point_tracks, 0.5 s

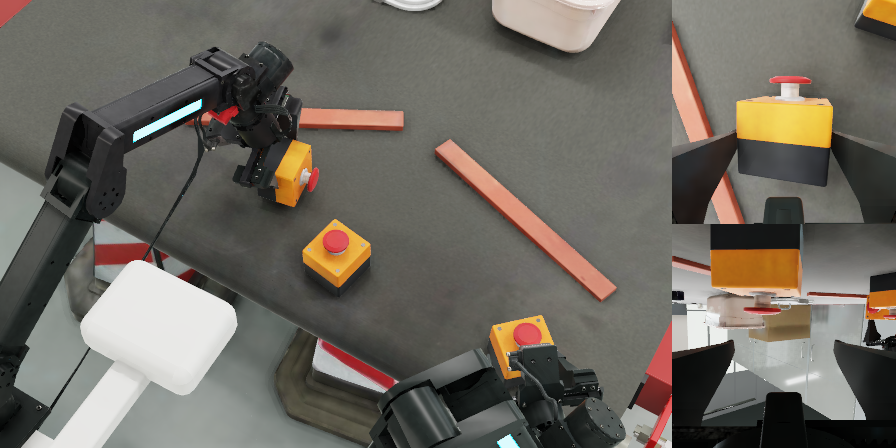R 248 183 1405, -9 -59 80, -99 10 -3, 84. L -83 -99 1640, 30 43 85, -33 88 -33, 81. Camera 1350, 0 -58 -81
0: (544.2, 428.3, 1.309)
1: (560.4, 356.8, 1.406)
2: (483.7, 365.1, 1.403)
10: (254.6, 120.7, 1.538)
11: (271.5, 188.9, 1.623)
12: (294.2, 132.8, 1.657)

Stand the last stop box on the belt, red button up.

0: (544.0, 428.5, 1.309)
1: (560.3, 356.9, 1.407)
2: (483.5, 365.2, 1.403)
10: (253.3, 119.3, 1.536)
11: (273.6, 180.9, 1.625)
12: (291.4, 137.3, 1.650)
